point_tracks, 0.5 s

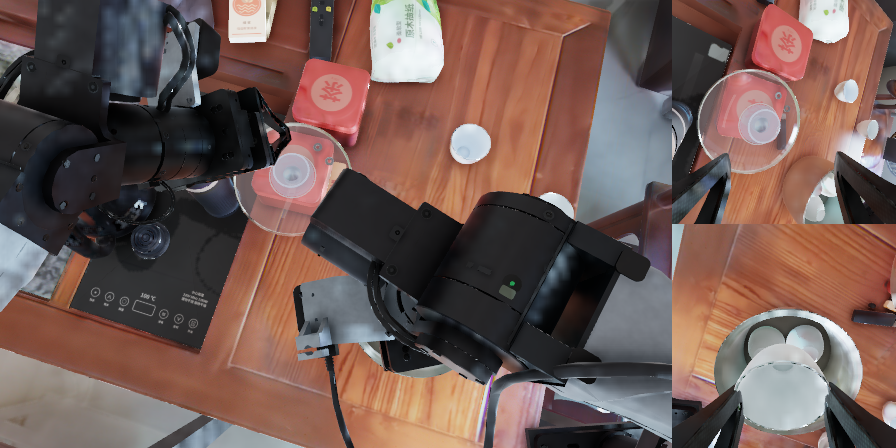R 59 86 450, -10 26 96, -17 -95 24, 54. L -87 -82 454, 42 -17 89, 88 -16 -45, 71. Camera 630, 1 -24 -97
0: (430.5, 297.6, 0.335)
1: (402.5, 347.6, 0.441)
2: (387.3, 273.6, 0.459)
10: (158.2, 144.1, 0.347)
11: (287.8, 131.2, 0.434)
12: (215.9, 152.8, 0.475)

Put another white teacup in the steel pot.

0: (417.9, 298.1, 0.377)
1: (395.3, 340.9, 0.484)
2: (382.9, 279.1, 0.500)
10: (158.3, 143.9, 0.347)
11: (287.9, 131.1, 0.434)
12: (215.9, 152.8, 0.475)
